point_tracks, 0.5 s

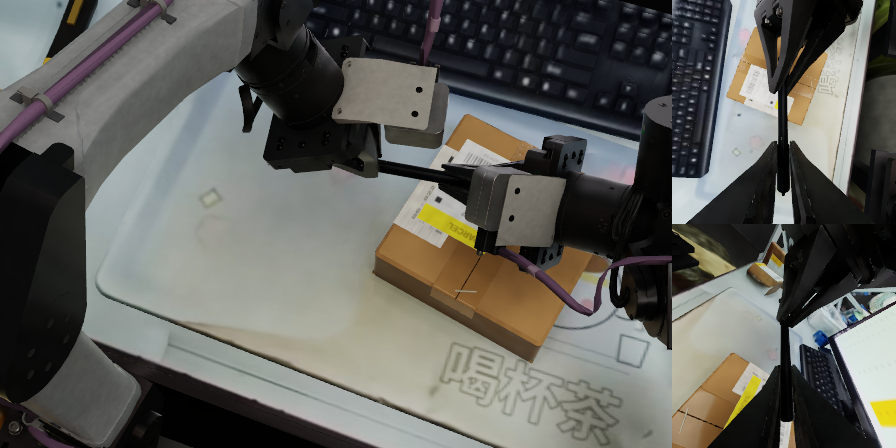R 98 -36 841, -85 -26 45, 16 -96 -24, 9. L 24 -53 830, 47 45 76, -18 89 -42, 12. Camera 881, 0 -42 -91
0: (602.5, 217.8, 0.787)
1: (454.3, 197.2, 0.845)
2: (461.2, 162.0, 0.838)
10: (290.9, 71.8, 0.739)
11: (362.9, 174.9, 0.824)
12: (369.7, 139.7, 0.837)

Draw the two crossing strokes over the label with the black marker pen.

0: (621.3, 220.8, 0.786)
1: (468.9, 216.8, 0.848)
2: (481.9, 149.5, 0.835)
10: (290.8, 72.1, 0.740)
11: (364.0, 168.8, 0.827)
12: (368.2, 147.1, 0.835)
